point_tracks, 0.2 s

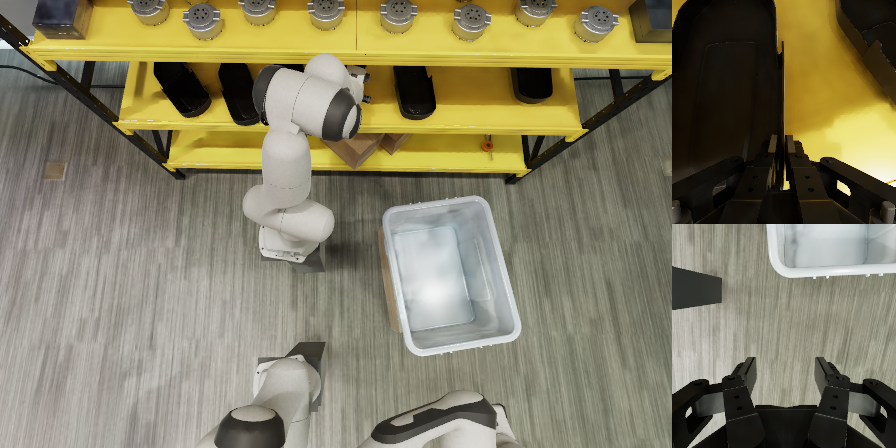R 325 506 865, -1 23 97, 99 -11 3, 50. L 76 -482 1287, 18 -32 93, 95 31 -8, 6. Camera 1648, 0 -23 -97
0: (484.9, 442.9, 0.748)
1: (450.9, 425.9, 0.864)
2: (478.1, 422.4, 0.866)
10: (351.8, 95.0, 1.176)
11: (359.4, 96.9, 1.286)
12: (352.9, 95.0, 1.288)

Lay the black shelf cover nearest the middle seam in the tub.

0: (484.9, 442.9, 0.748)
1: (450.9, 425.9, 0.864)
2: (478.2, 422.4, 0.866)
10: (352.2, 95.2, 1.180)
11: (359.1, 96.9, 1.291)
12: (354.0, 95.3, 1.293)
